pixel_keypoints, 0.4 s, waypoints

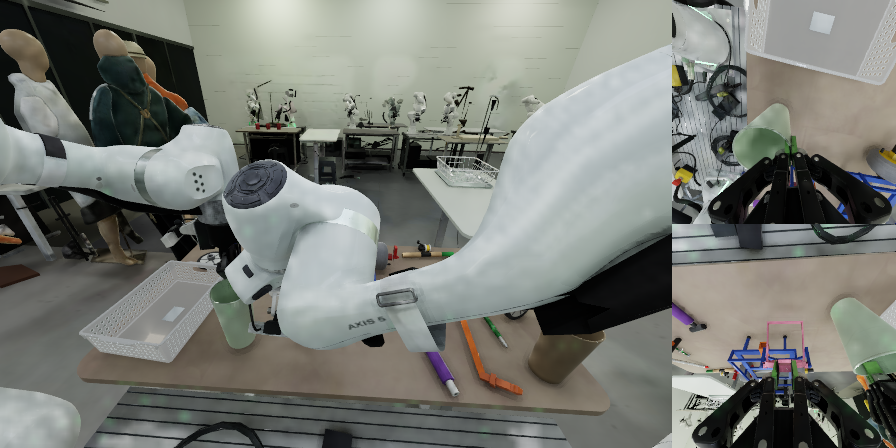R -77 146 538, 2 56 83, -100 -5 5, 19. L -239 137 590, -2 91 41, -16 -41 90, 4. Camera 571, 1 -88 -47

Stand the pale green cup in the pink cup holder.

R454627467470617508461616506 L400460433407533434407539444
